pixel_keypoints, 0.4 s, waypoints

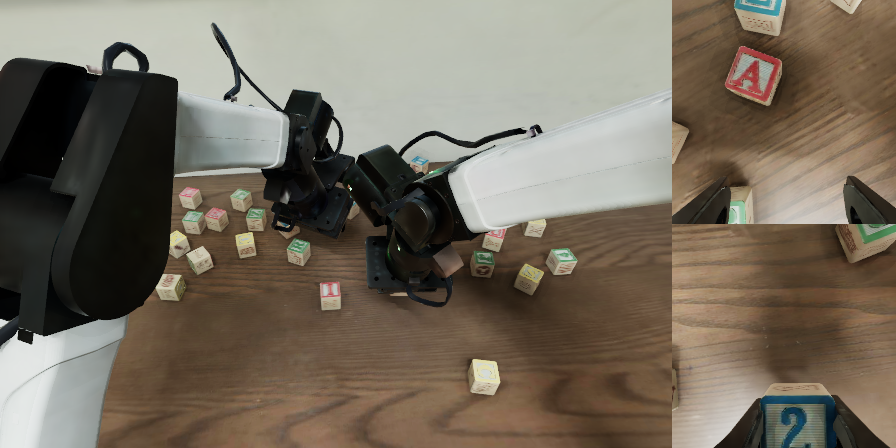R 91 77 568, 3 37 93, 100 -2 -3, 30. L -17 2 647, 24 40 89, 89 28 -36, 55. Camera 491, -1 -76 -65

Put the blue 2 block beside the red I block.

R554527505532567504556565508 L461425544511494520474467539
